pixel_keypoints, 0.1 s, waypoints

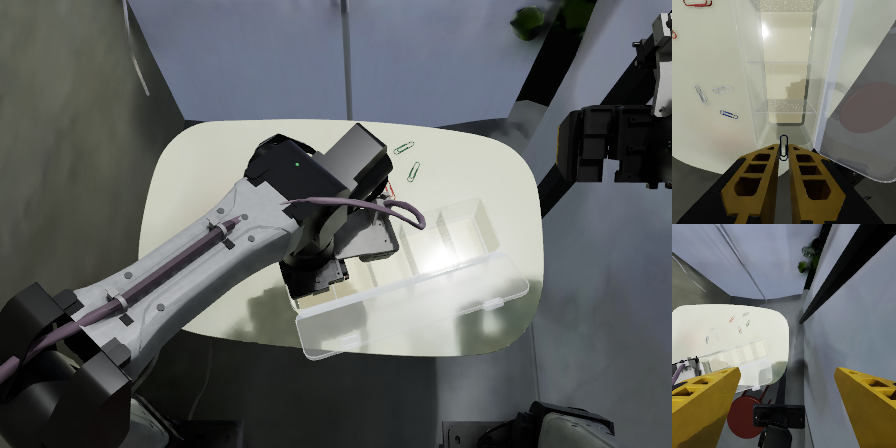R 273 -73 607, -1 -16 99, 100 0 1, 94. L -31 51 784, 0 33 94, 30 90 -32, 7. Camera 853, -1 -33 -94

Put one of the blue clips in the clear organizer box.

R861390500 L470530539477585535472563532
